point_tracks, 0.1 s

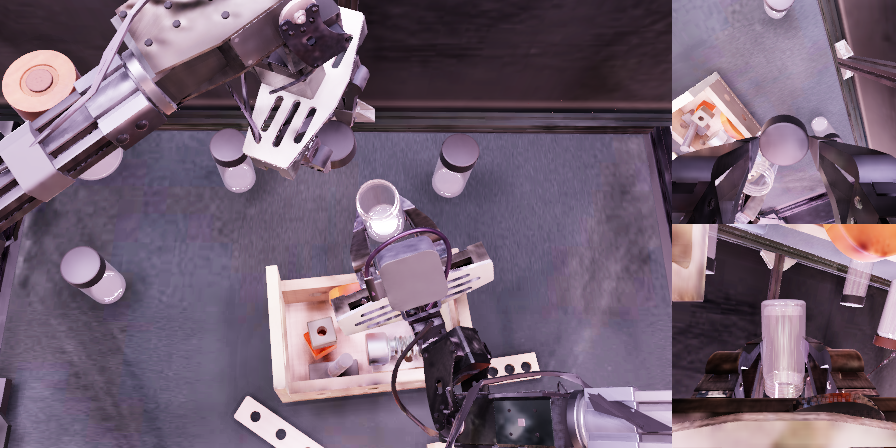R 45 -12 636, -29 -80 52, -93 37 5, 35. L -3 -79 604, 12 31 94, 41 -88 24, 45. Camera 752, 0 -36 -93
0: (424.3, 316.8, 0.574)
1: (406.2, 202.5, 0.635)
2: (355.8, 222.5, 0.638)
10: (313.8, 75.4, 0.491)
11: (346.4, 113.6, 0.612)
12: (318.6, 170.8, 0.596)

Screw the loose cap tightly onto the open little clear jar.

0: (409.8, 306.2, 0.587)
1: (377.4, 202.3, 0.651)
2: (359.4, 209.3, 0.651)
10: (314.3, 83.8, 0.468)
11: (341.0, 139.6, 0.584)
12: (332.6, 158.5, 0.579)
